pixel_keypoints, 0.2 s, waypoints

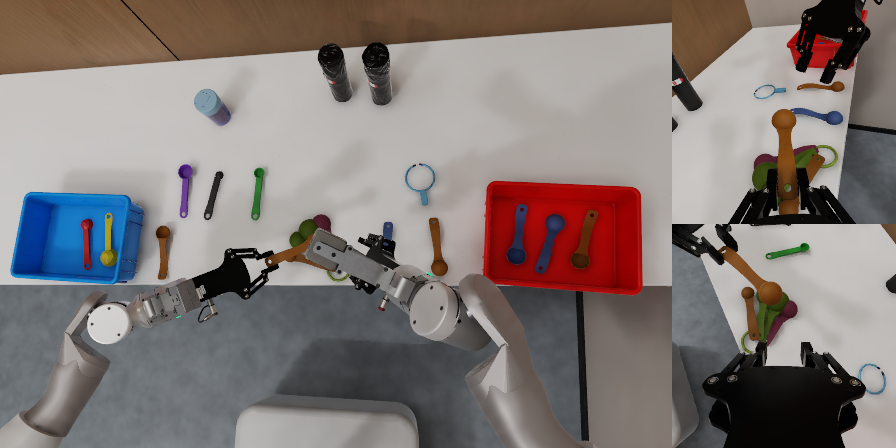R 38 49 739, -35 -21 91, 41 -91 -5, 35. L -112 64 781, 90 -35 24, 37 93 -5, 17. Camera 861, -17 -18 -97

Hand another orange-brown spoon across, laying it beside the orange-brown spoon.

R582595552548553547573529544 L338644545389572561380561563
